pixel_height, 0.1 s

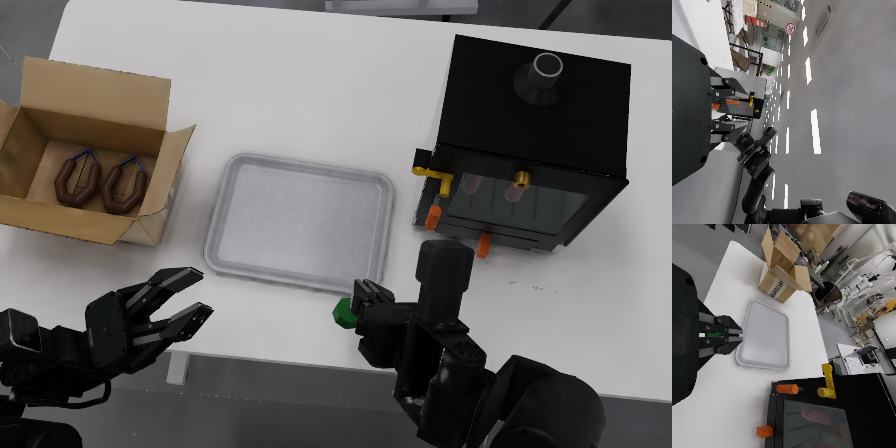R 34 757 211, -37 66 65, 91 39 13, 5. L -158 689 192, 86 -35 37, 34 -14 -93, 37. Camera 894, 0 93 37, 100 0 0

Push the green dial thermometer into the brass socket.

R378282158488498513495 L218298208496492512501
